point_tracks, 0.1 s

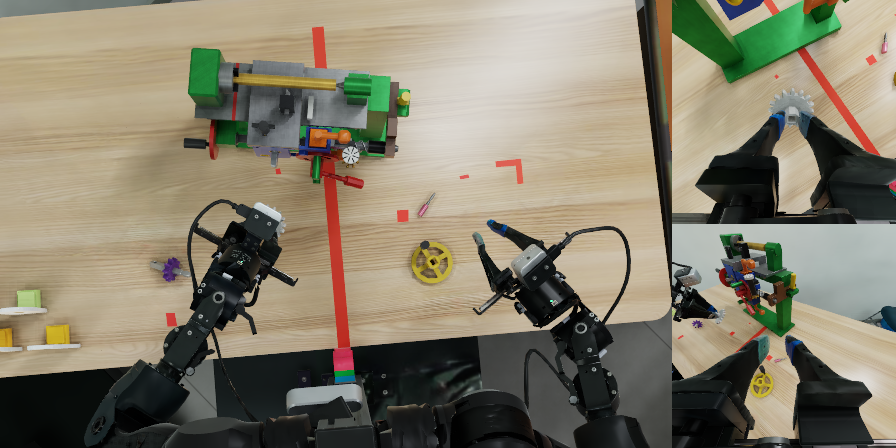R 208 9 1250, -61 -72 32, 78 -63 7, 19. L -111 5 1364, 24 -49 84, 87 48 3, 17. Camera 1470, 0 -8 -100
0: (542.6, 294.1, 1.211)
1: (473.5, 238.8, 1.248)
2: (494.6, 221.5, 1.251)
10: (237.4, 269.6, 1.264)
11: (273.9, 233.3, 1.364)
12: (253.0, 221.8, 1.363)

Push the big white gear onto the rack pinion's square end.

0: (542.6, 294.2, 1.211)
1: (473.4, 238.9, 1.249)
2: (494.9, 221.4, 1.251)
10: (237.8, 276.8, 1.261)
11: (270.5, 227.8, 1.351)
12: (258.5, 222.4, 1.351)
